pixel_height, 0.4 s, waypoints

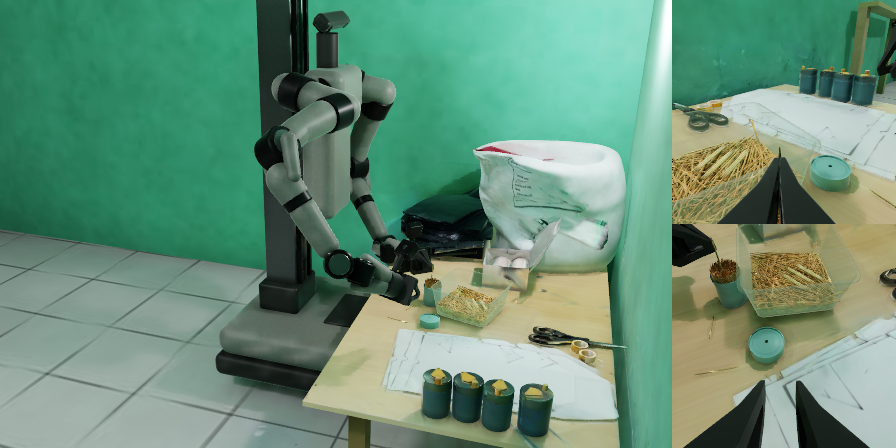R 185 710 1462, 58 52 63, 73 0 -68, 19. L 257 748 1694, 38 -10 -92, -92 0 -38, 0. Base. Camera 848, 0 34 94, 100 0 0

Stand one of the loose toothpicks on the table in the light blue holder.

R413293138500500500501 L430273086500501500499 B500500500
